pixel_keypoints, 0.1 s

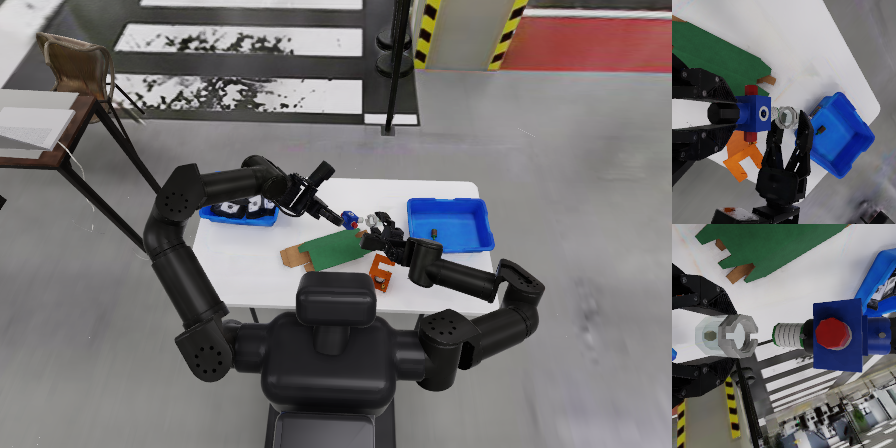R 144 -13 1313, -28 -47 84, 30 -87 -39, 44. L 6 -13 1202, 56 33 76, 56 51 -65, 25. Camera 1323, -1 -50 -86

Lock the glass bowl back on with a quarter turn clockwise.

R551519498537498492539491505 L480474500504496507500492493
